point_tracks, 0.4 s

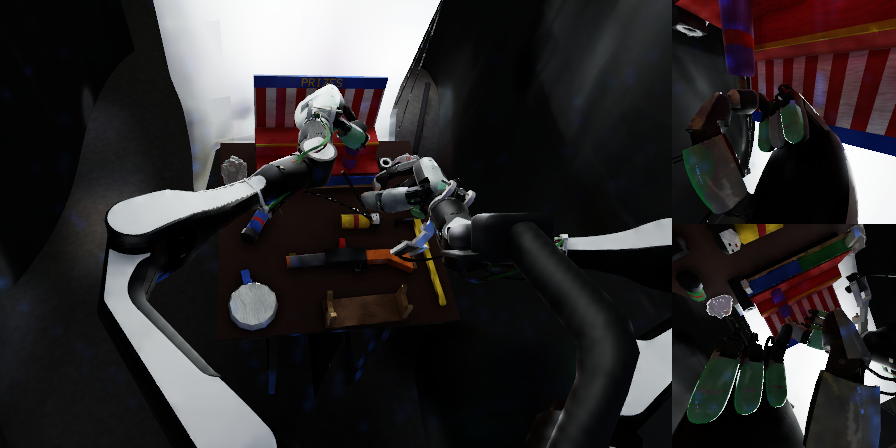R 75 -65 824, -88 -44 20, -45 60 -66, 48, tips 45 108 70, 47 36 75, 21 76 6, 35 73 -11, 48 72 -25. L 45 -189 896, 84 -8 53, -38 -79 48, 34, tips 31 -100 73, 31 -39 76, 20 -73 13, 36 -71 1, 49 -73 -16. Camera 800, 13 -54 -83
0: (435.8, 217.1, 0.800)
1: (383.2, 179.4, 0.847)
2: (369.0, 199.5, 0.801)
3: (0.045, 0.108, 0.070)
4: (0.047, 0.036, 0.075)
5: (0.021, 0.076, 0.006)
6: (0.035, 0.073, -0.011)
7: (0.048, 0.072, -0.025)
10: (305.9, 128.5, 0.832)
11: (352.7, 121.2, 0.909)
12: (363.5, 139.7, 0.883)
13: (0.031, -0.100, 0.073)
14: (0.031, -0.039, 0.076)
15: (0.020, -0.073, 0.013)
16: (0.036, -0.071, 0.001)
17: (0.049, -0.073, -0.016)

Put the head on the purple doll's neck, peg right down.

0: (435.7, 217.1, 0.801)
1: (383.8, 178.4, 0.849)
2: (368.2, 200.5, 0.799)
4: (0.047, 0.037, 0.075)
10: (304.7, 134.4, 0.843)
11: (354.2, 131.9, 0.911)
12: (358.2, 138.7, 0.902)
